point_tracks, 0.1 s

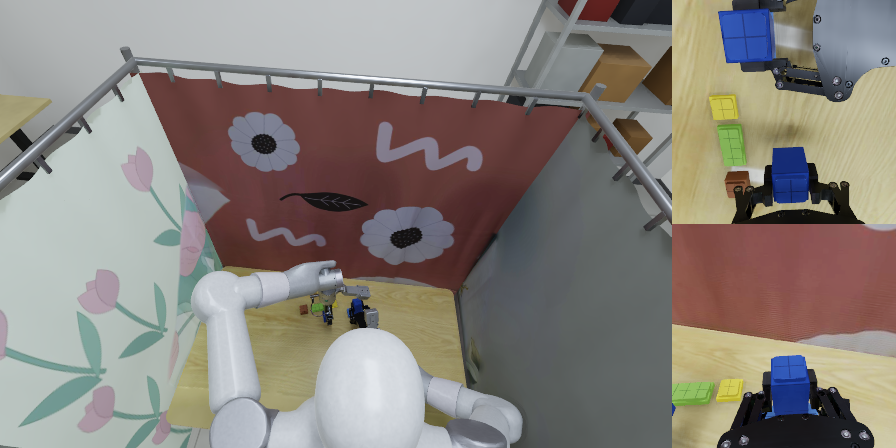R 83 314 1231, -23 -63 74, 97 -15 17, 31. L -31 334 1189, -2 63 78, 21 76 -61, 31. Camera 1230, 3 -63 -77
0: (367.0, 333.7, 1.142)
1: (351.1, 307.3, 1.227)
2: (364.0, 304.7, 1.235)
10: (327.7, 300.0, 1.096)
11: (329.0, 321.0, 1.173)
12: (326.2, 308.1, 1.205)

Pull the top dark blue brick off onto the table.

0: (367.0, 333.7, 1.142)
1: (352.5, 307.1, 1.228)
2: (362.4, 305.0, 1.234)
10: (321.2, 307.6, 1.116)
11: (322.6, 326.4, 1.197)
12: (320.5, 316.4, 1.221)
